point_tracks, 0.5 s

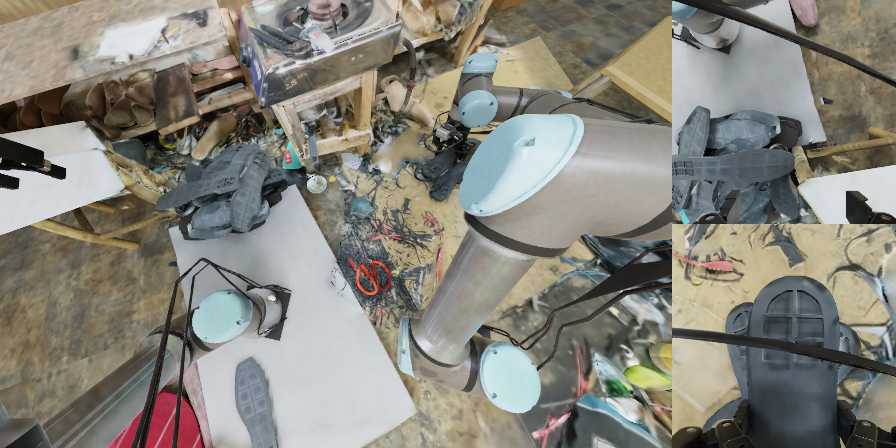R 409 -240 806, 14 53 84, -58 -64 50, 72. L -551 -84 408, 7 19 98, -98 20 3, 88. Camera 802, -9 -35 -93
0: (456.8, 130.5, 0.706)
1: (457.2, 165.6, 0.783)
2: (436.3, 153.4, 0.829)
10: (-83.5, 144.4, 0.290)
11: (14.9, 185.2, 0.409)
12: (68.9, 173.6, 0.406)

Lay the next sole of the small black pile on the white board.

0: (405.4, 141.7, 0.685)
1: (408.7, 171.5, 0.775)
2: (396.4, 165.9, 0.798)
10: (-83.5, 144.5, 0.290)
11: (14.9, 185.2, 0.409)
12: (68.9, 173.5, 0.406)
